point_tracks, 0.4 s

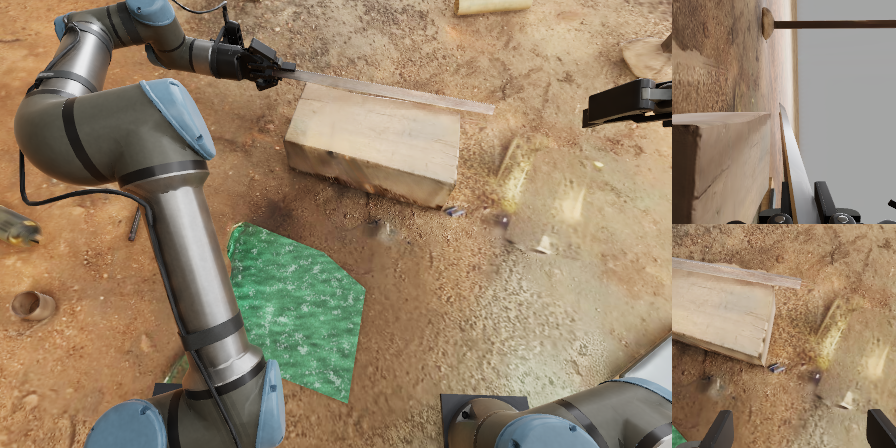R 336 -122 417, 2 -7 100, 100 -1 -2, 88. L -105 -354 829, 99 13 0, 5 -40 -92, 17. Camera 834, -2 -42 -91
0: (738.3, 87.4, 0.298)
1: (578.1, 119.5, 0.418)
2: (671.9, 118.5, 0.416)
10: (239.1, 63.9, 0.830)
11: (289.9, 64.4, 0.812)
12: (291.0, 76.9, 0.846)

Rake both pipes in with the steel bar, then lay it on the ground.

10: (234.0, 56.5, 0.794)
11: (288.6, 57.4, 0.798)
12: (288.7, 64.9, 0.816)
